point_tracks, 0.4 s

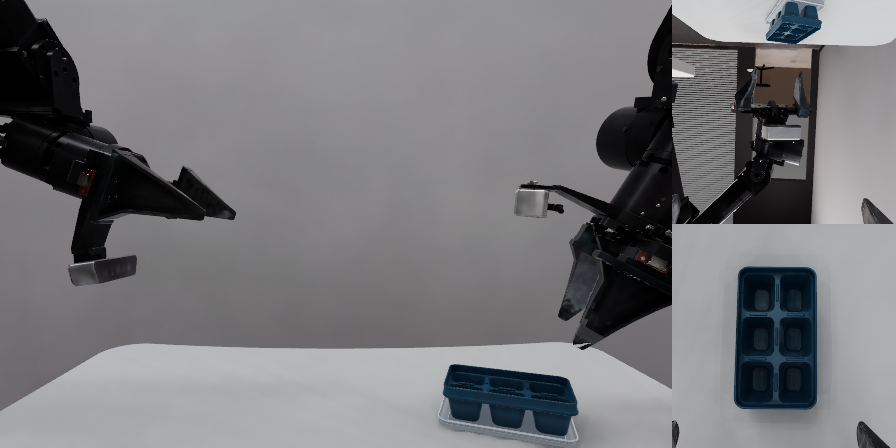R 215 85 380, -46 87 20, 35 -3 94, 88. L -119 -12 402, 94 35 -3, 4 -2 100, 88. Camera 204, -1 -100 -4
0: (661.5, 200.9, 0.356)
1: (591.6, 337.0, 0.330)
2: (569.6, 307.2, 0.430)
10: (90.7, 166.9, 0.406)
11: (225.7, 211.3, 0.456)
12: (186.9, 209.9, 0.349)

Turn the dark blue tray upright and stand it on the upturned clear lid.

done
